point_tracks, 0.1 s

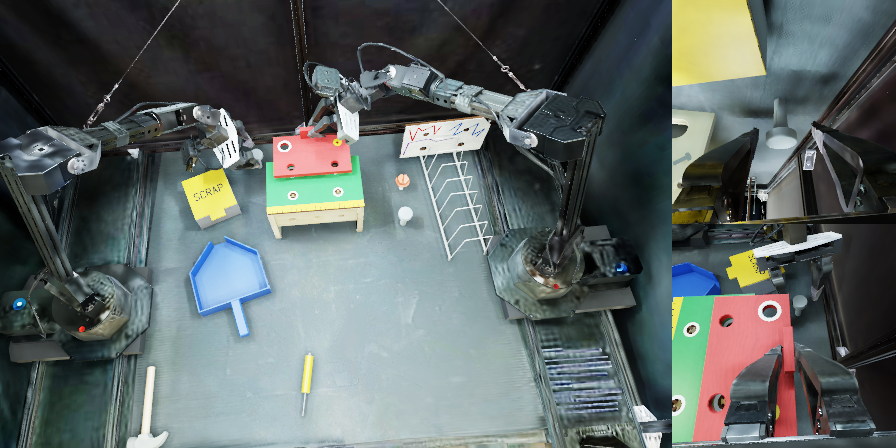R -53 -203 988, -78 33 53, -8 -90 44, 10. L -201 -169 1115, 39 26 88, -34 -85 40, 54. Camera 983, -2 -42 -91
0: (355.9, 104.6, 0.924)
1: (311.9, 136.1, 0.981)
2: (311.1, 125.1, 0.994)
10: (224.0, 133.5, 1.009)
11: (249.9, 143.1, 1.130)
12: (258.1, 166.8, 1.100)

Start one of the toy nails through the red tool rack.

0: (355.7, 105.6, 0.926)
1: (311.8, 135.5, 0.986)
2: (311.3, 128.1, 0.995)
10: (224.7, 134.3, 1.010)
11: (250.6, 143.9, 1.131)
12: (258.6, 168.0, 1.100)
